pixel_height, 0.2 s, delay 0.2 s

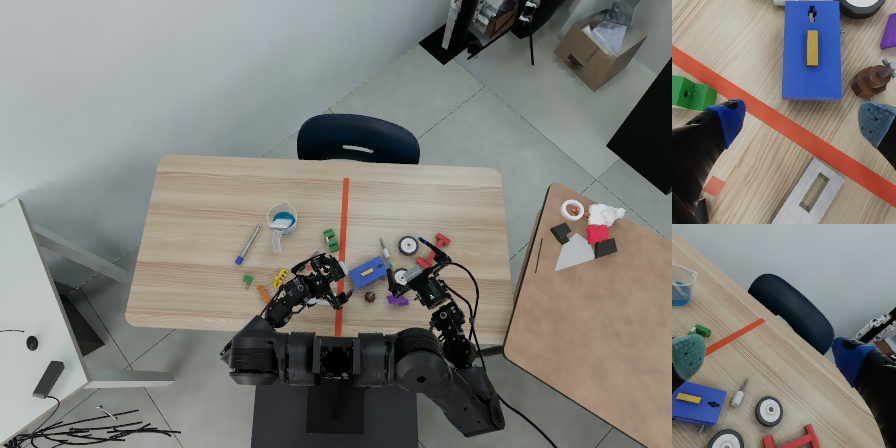R 168 1039 306, -45 15 88, 78 -41 47, 92. L 13 1244 290, 64 67 37, 47 4 -88, 83. Camera 1324, -1 94 35, 100 1 0

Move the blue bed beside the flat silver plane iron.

L349278070496501501499
